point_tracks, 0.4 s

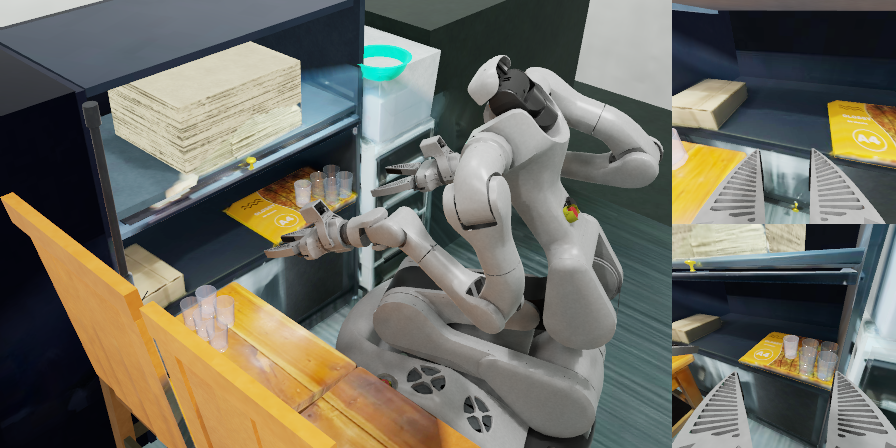R 127 -117 2100, -86 13 49, 36 -52 77, 119. L -150 56 1972, -74 14 66, 52 -50 69, 63. Camera 1256, 0 -83 -56
0: (422.3, 174.3, 2.041)
1: (374.2, 193.7, 2.046)
2: (389.9, 169.6, 2.153)
10: (311.3, 239.8, 1.893)
11: (287.0, 237.6, 2.001)
12: (268.7, 254.3, 1.943)

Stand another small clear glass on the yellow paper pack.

10: (308.0, 249.5, 1.859)
11: (277.2, 251.2, 1.955)
12: (263.9, 270.8, 1.891)
